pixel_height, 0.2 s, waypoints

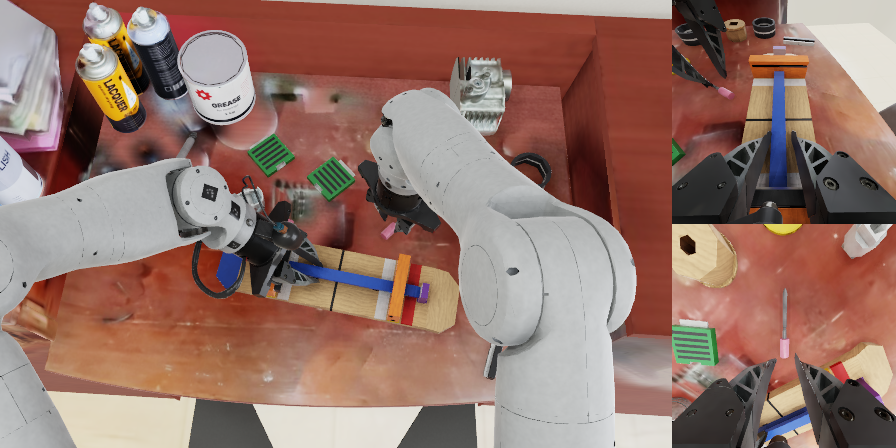R 90 922 379, -4 100 -5, 72 0 -70, 29. L -31 922 296, 65 75 -14, -20 -1 -98, 30. Camera 972, 0 93 38, 100 0 0

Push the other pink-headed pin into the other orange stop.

R392222050501502501501 L317272047501500500501
